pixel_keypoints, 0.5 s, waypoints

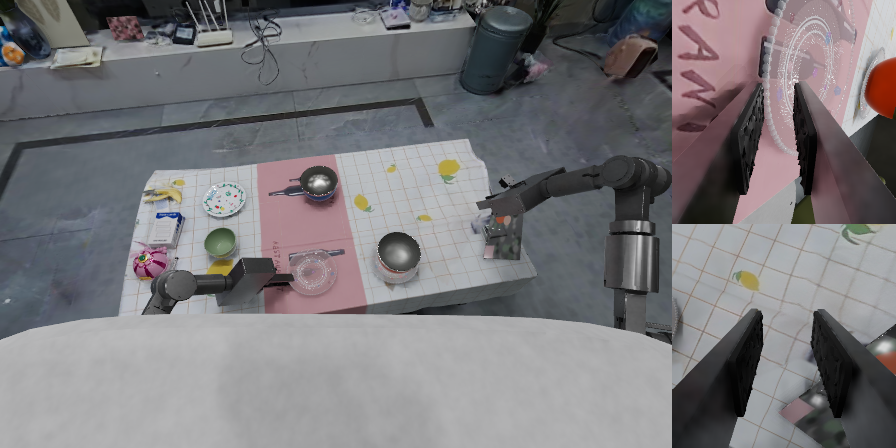R 408 -59 869, -31 11 94, 85 -42 33, 27. L -138 158 902, 71 8 70, 59 -60 -54, 16. Base. Camera 883, 0 -51 -86

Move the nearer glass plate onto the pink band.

R687455500642474498656462501 L408587489450580492444588488 B500500500
